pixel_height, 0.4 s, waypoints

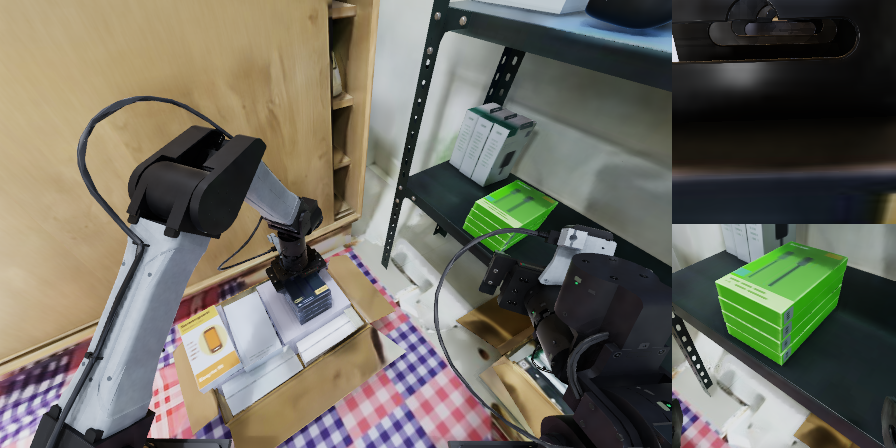R 302 353 249, 33 36 87, 93 0 -36, 98. L -99 616 386, -1 100 -1, 84 2 54, 89. Camera 863, 0 72 70, 100 0 0

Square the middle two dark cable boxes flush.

R528266508500498501501 L299282247500500500510
